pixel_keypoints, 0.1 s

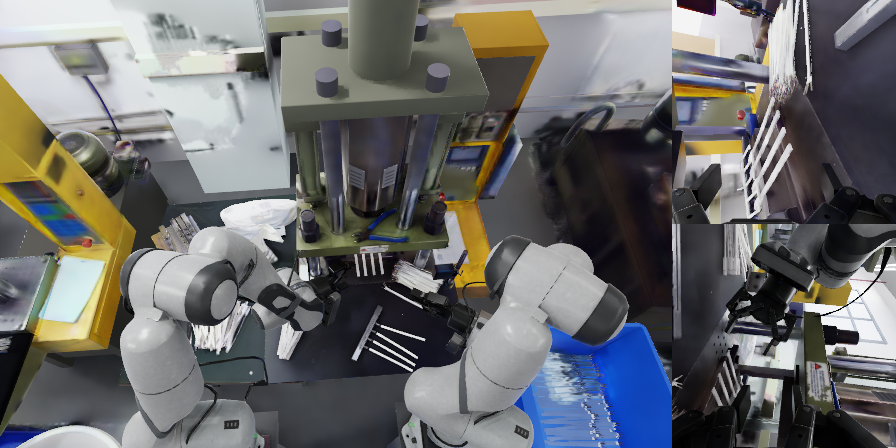R 229 207 1177, -87 -40 30, -9 -47 -88, 41. L 47 161 1302, 74 -27 62, -22 77 60, 88. Camera 1327, -2 -53 -85

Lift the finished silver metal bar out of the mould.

R616631508576608509579594504 L489593503514591503521554504
